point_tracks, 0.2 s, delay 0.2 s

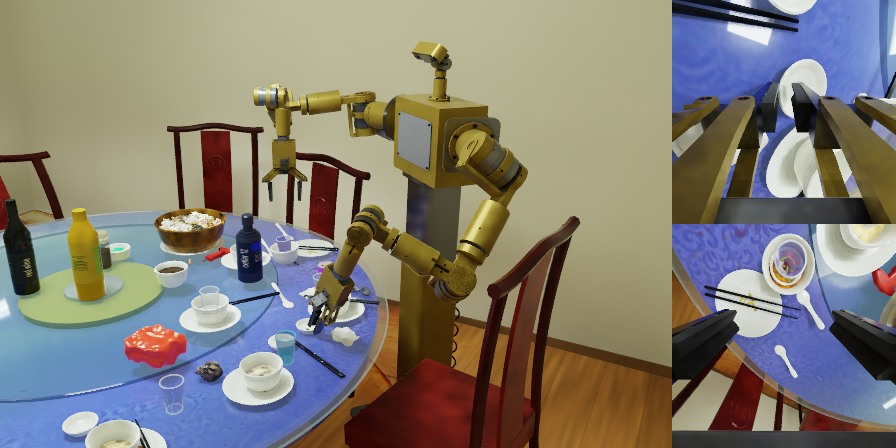R -183 -81 2163, 0 94 34, -100 3 -9, 89. L -58 286 1683, -31 70 65, -57 -68 46, 14. Camera 877, 0 -94 -34
0: (284.4, 169.4, 2.122)
1: (300.6, 201.2, 2.168)
2: (270.1, 202.1, 2.158)
10: (328.2, 299.5, 1.605)
11: (312.1, 321.2, 1.691)
12: (318.7, 330.4, 1.675)

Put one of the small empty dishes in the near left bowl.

0: (284.5, 169.4, 2.122)
1: (300.8, 201.2, 2.168)
2: (269.9, 202.1, 2.158)
10: (327.7, 300.2, 1.608)
11: (311.7, 321.9, 1.694)
12: (318.3, 331.1, 1.678)
